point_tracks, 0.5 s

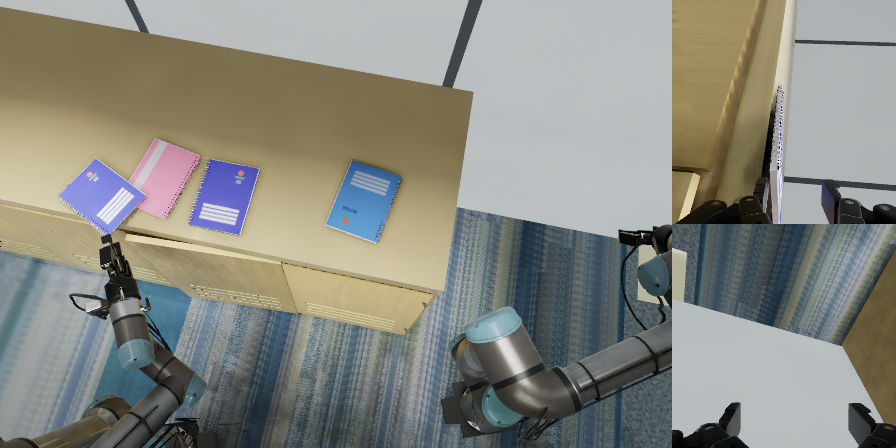R 783 20 1429, -7 -14 99, -99 9 -5, 88. L -566 47 1382, -36 -85 40, -5 -40 -91, 49. Camera 1753, 0 -35 -94
0: (667.0, 239.7, 1.311)
1: (656.3, 229.9, 1.432)
2: (616.5, 233.6, 1.426)
10: (121.0, 285.3, 1.335)
11: (105.5, 237.6, 1.351)
12: (117.1, 247.8, 1.413)

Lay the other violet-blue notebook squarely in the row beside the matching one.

0: (667.0, 239.7, 1.311)
1: (656.4, 229.9, 1.432)
2: (616.5, 233.6, 1.426)
10: (123.0, 278.3, 1.371)
11: (105.4, 232.0, 1.378)
12: (115.7, 240.5, 1.441)
